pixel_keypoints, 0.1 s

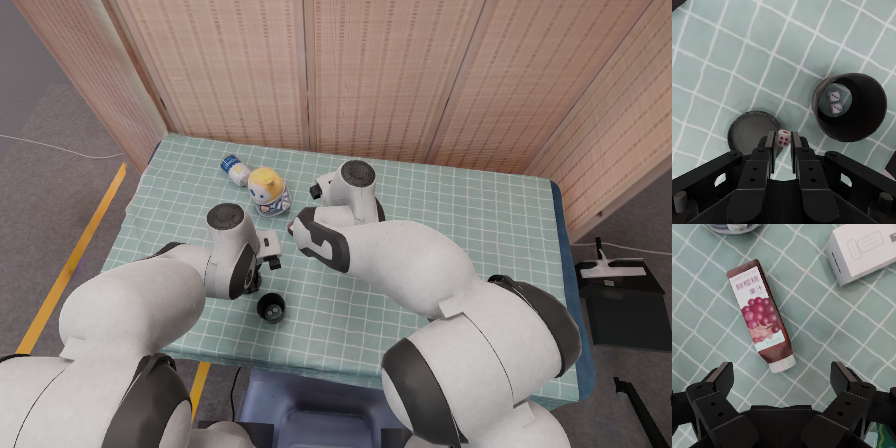R -15 18 1022, -18 36 92, 88 -36 31, 85. L -217 145 983, -3 49 87, 27 84 -47, 13. Camera 1041, 2 -48 -88

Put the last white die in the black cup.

R503485500477521499512498501 L417569479425600484424590478
